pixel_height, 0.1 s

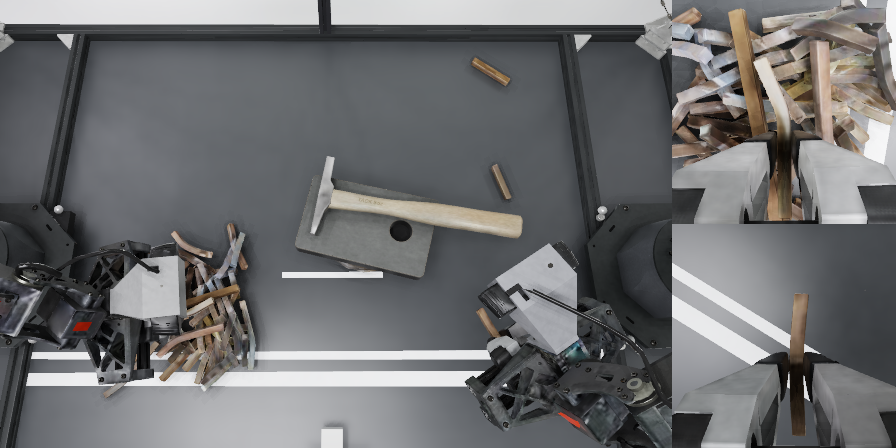R 180 558 33, -18 94 29, 84 -1 54, 8. L -210 615 67, 34 94 5, 14 0 -99, 8. Camera 704, -1 96 29, 100 1 0

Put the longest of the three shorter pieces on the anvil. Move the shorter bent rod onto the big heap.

R500339147500500500492 L177314085500499499492
